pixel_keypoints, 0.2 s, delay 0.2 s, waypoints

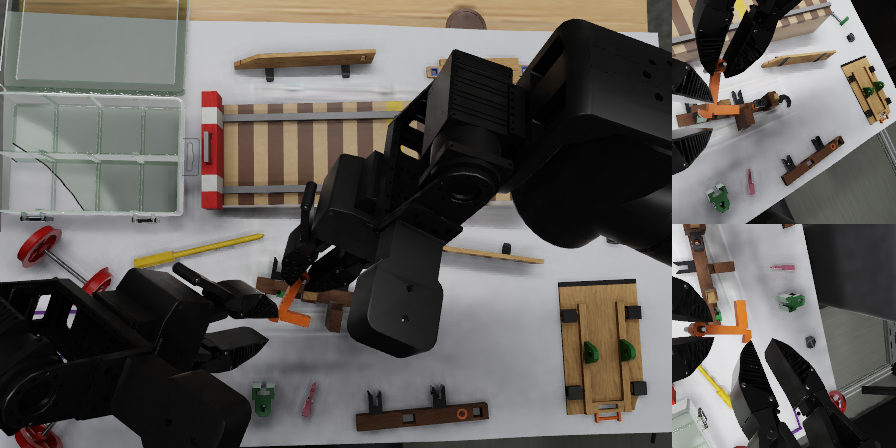R -28 44 544, -46 44 77, -87 -38 -30, 12. L -73 89 529, 50 8 86, -38 91 14, 21. Camera 699, 9 -7 -99

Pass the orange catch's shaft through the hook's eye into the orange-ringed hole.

R516474505463570498444557505 L318664500412674499427620501
